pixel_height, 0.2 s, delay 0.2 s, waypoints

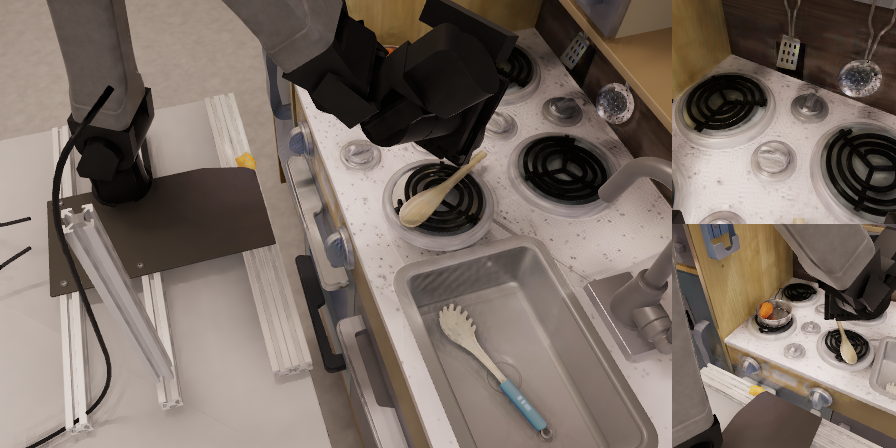R 148 537 521, 62 48 62, 71 -1 -70, 37. Camera 675, 0 81 59, 100 0 0

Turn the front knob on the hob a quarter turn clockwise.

R457127149485509512501
